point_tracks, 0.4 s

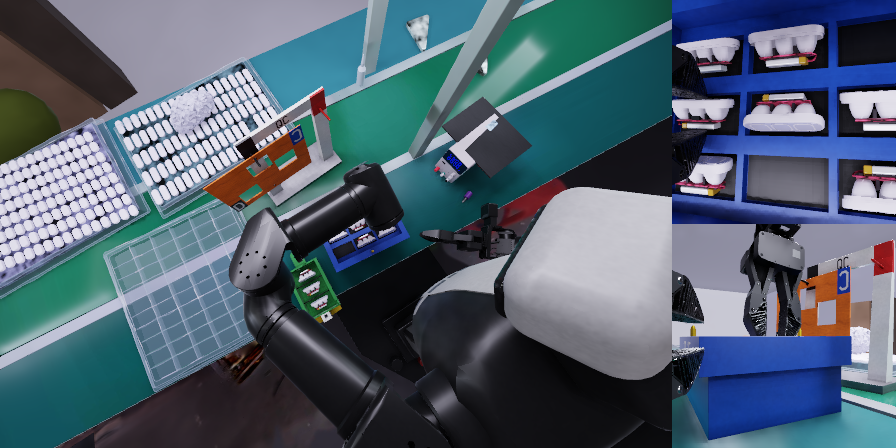R 275 32 823, -99 -15 3, 0 19 98, 20. L 135 -31 847, 25 22 94, -40 -86 31, 25. Camera 927, 0 -19 -98
0: (463.5, 240.3, 0.819)
1: (426.8, 233.2, 0.803)
2: (422.6, 235.2, 0.842)
10: (374.0, 203.2, 0.734)
11: (375.2, 208.3, 0.854)
12: (381.5, 220.4, 0.840)

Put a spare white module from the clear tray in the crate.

0: (463.4, 240.3, 0.819)
1: (426.7, 233.2, 0.803)
2: (422.5, 235.2, 0.842)
10: (374.0, 203.3, 0.736)
11: (374.1, 206.4, 0.859)
12: (382.5, 222.5, 0.840)
